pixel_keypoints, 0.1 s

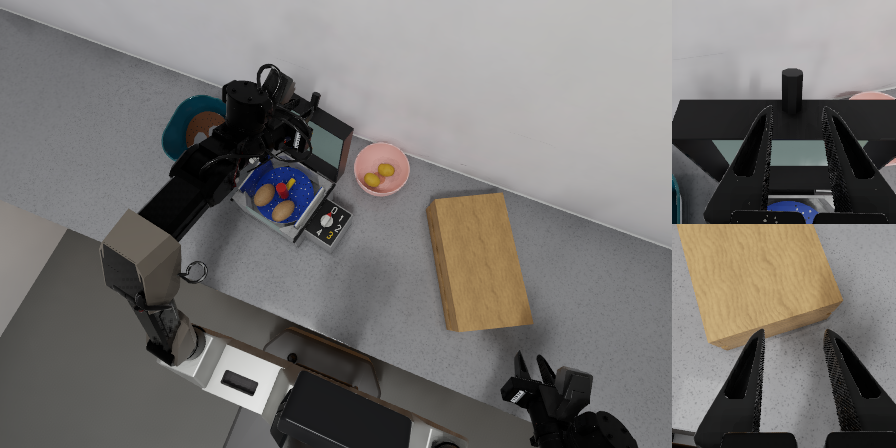R 372 259 649, 16 -57 81, 98 21 -5, 39. L -64 -225 654, 50 -61 62, 82 55 -13, 32. Camera 907, 0 -24 -97

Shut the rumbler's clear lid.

R714799500675695500709707500 L430365506481333500457311501
